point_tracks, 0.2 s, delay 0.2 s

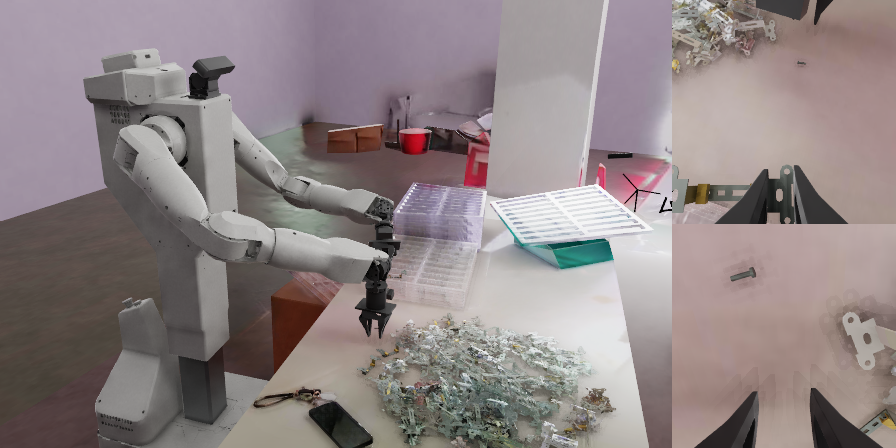R 113 316 1716, 0 94 34, 91 14 -38, 31. L 156 147 1908, -3 90 -44, -100 -2 3, 15. Base. Camera 912, 0 -94 -34
0: (376.1, 296.0, 1.675)
1: (366.7, 331.5, 1.726)
2: (383.4, 335.3, 1.706)
10: (384.3, 236.0, 1.961)
11: (379.0, 269.8, 1.909)
12: (390.0, 270.0, 1.907)
base: (0.000, 0.000, 0.000)

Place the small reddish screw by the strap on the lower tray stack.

0: (376.5, 289.4, 1.703)
1: (367.0, 325.1, 1.750)
2: (384.1, 327.5, 1.738)
10: (388.3, 229.6, 2.010)
11: (384.1, 262.3, 1.958)
12: (390.2, 262.5, 1.956)
